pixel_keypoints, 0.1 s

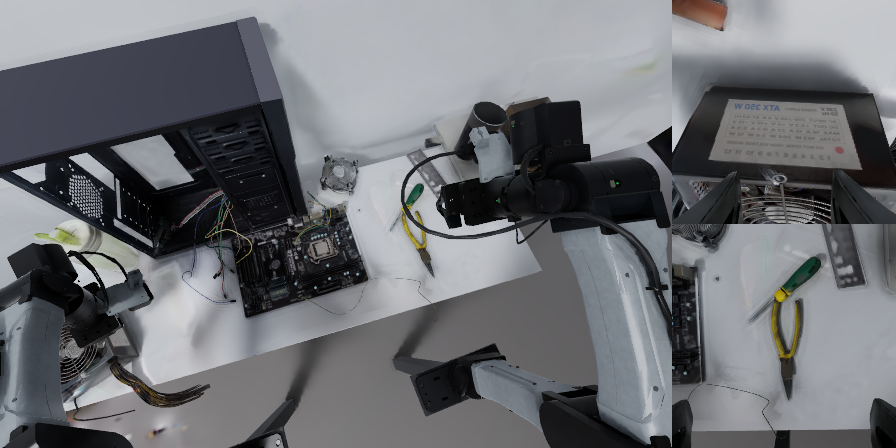R 224 -41 541, -14 -3 99, 97 -21 13, 89. L -472 200 634, -29 45 85, 61 77 -20, 45. Camera 771, 0 -37 -93

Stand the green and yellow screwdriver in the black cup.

R647432660589451634638454621 L222627403266656433247622423
